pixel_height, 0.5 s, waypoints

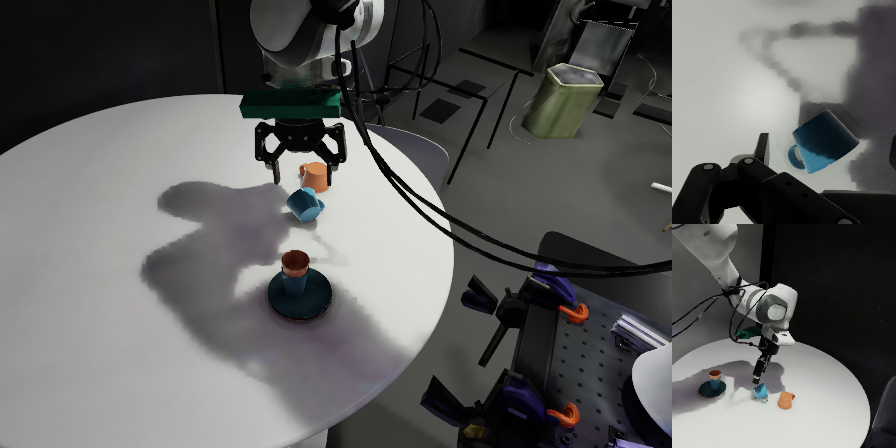R -14 433 566, 11 98 -18, -98 14 11, 88. Camera 519, 7 68 73, 100 -10 0

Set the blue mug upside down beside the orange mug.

R305180086549438500501
